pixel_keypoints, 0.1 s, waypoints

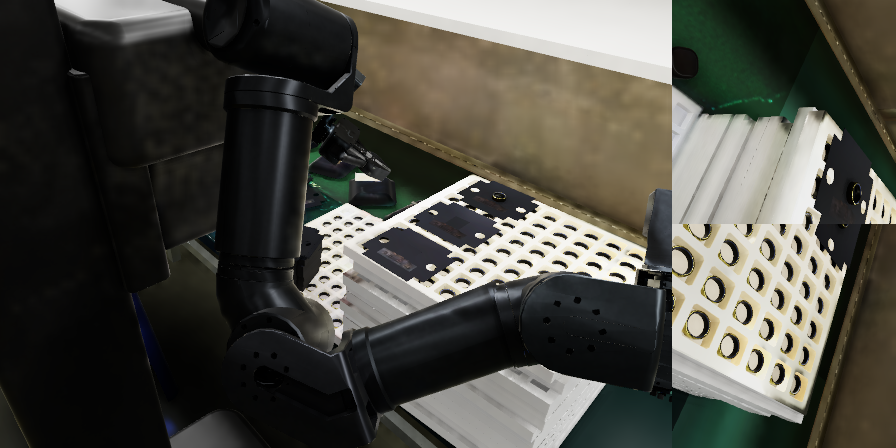R 338 102 661, 27 6 96, 94 20 -27, 107. L 85 -101 1064, 80 58 15, -23 53 -81, 0. Camera 707, 0 -84 -54

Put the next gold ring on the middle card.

L473381549519439549522432549
